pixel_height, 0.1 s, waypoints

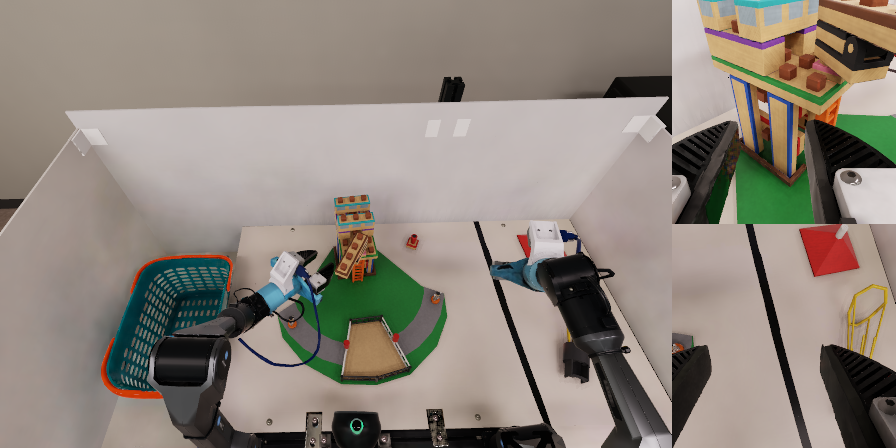R 397 648 381, 26 82 50, 96 -18 -22, 75. L -50 765 488, 67 23 71, 73 0 -69, 43. Camera 905, -1 78 63, 100 1 0

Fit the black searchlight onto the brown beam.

R544280263503497502499 L321262140500500500501
